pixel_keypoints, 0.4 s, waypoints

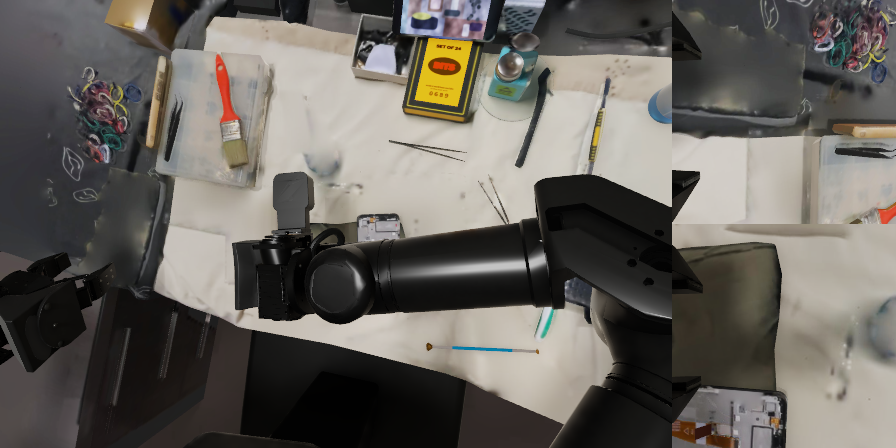R -17 63 686, 23 1 97, 97 -7 -23, 61. L -410 66 693, 28 -44 85, 96 16 -23, 83. Camera 721, -23 -1 -97

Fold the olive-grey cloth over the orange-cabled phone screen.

R433565525443558518479553524 L191624500281567501233551499
